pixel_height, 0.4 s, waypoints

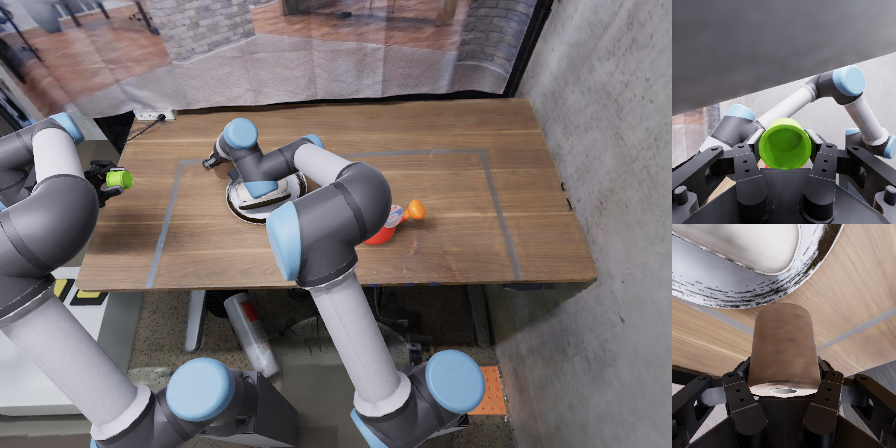R -375 917 790, -47 79 40, -70 -5 -71, 57. L -508 704 545, 98 -19 3, 3 0 -100, 42. Camera 1042, -2 86 52, 100 2 0

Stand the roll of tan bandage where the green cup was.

R200178107514487507460 L119181339500500500460
